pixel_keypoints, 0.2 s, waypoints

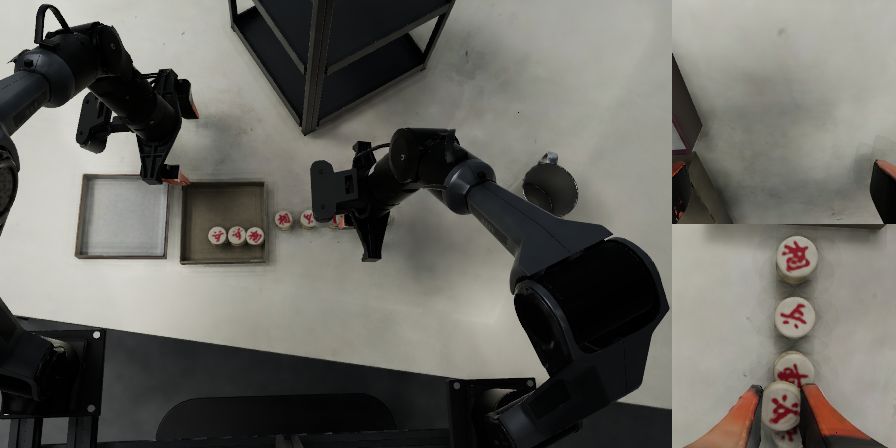R 14 -11 856, -37 30 88, -6 -95 30, 23. L -224 -114 877, 23 29 93, 6 -96 28, 100. Camera 858, 9 -28 -96

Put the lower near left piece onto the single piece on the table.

R574439506534498507532468503
